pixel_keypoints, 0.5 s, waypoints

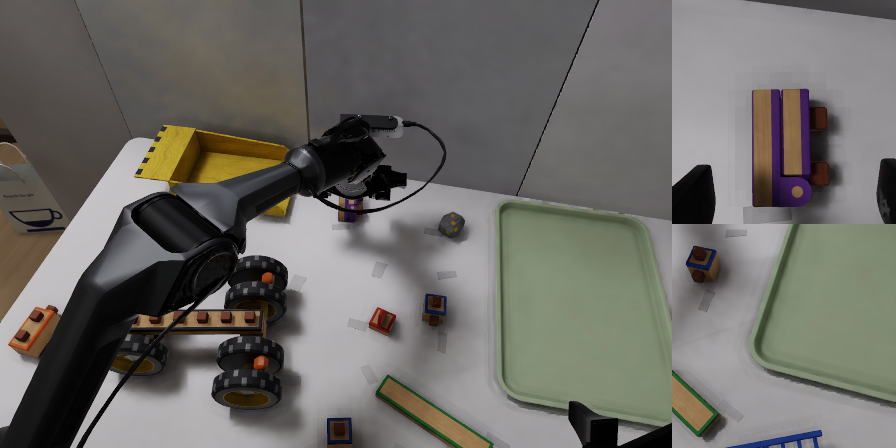R 276 174 471, -7 -12 99, 100 -7 6, 99. L 27 -59 837, 2 15 99, 100 4 -3, 69. Camera 693, 0 -62 -78

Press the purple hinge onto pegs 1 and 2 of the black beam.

R882881501729785500852767501 L515419499543448499487445500
